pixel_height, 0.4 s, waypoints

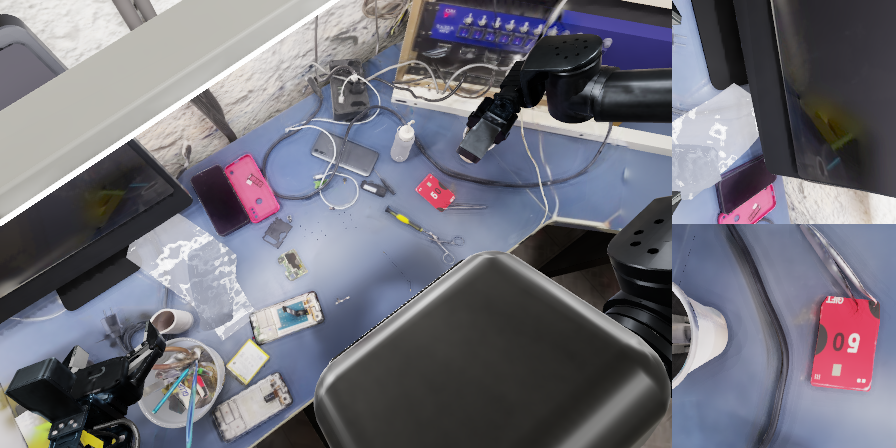R 323 796 415, 1 100 0, -80 1 60, 15. L -347 631 -1, -25 57 78, 95 -2 32, 107. Camera 853, 0 96 27, 100 0 0

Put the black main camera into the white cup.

R484130129500500500499
